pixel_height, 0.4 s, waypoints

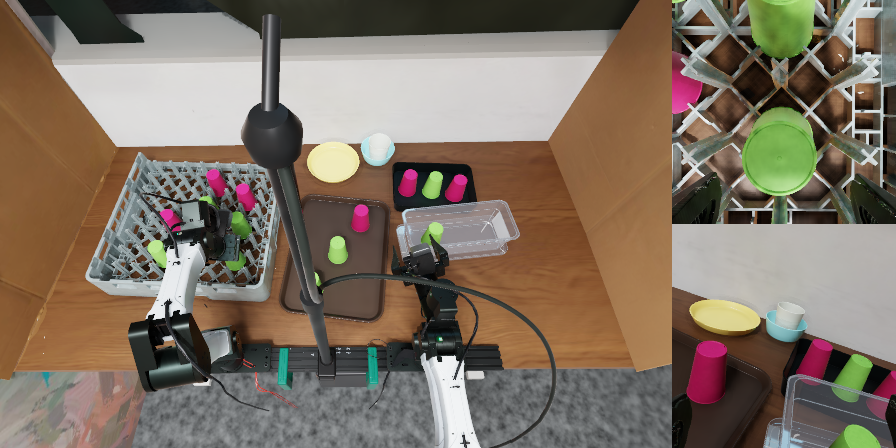R 181 816 420, -19 5 98, 95 -26 20, 90. L -314 880 448, 3 91 41, 100 -1 -6, 61. Camera 1010, -1 86 51, 100 2 0

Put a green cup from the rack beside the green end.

L230251092499500500499
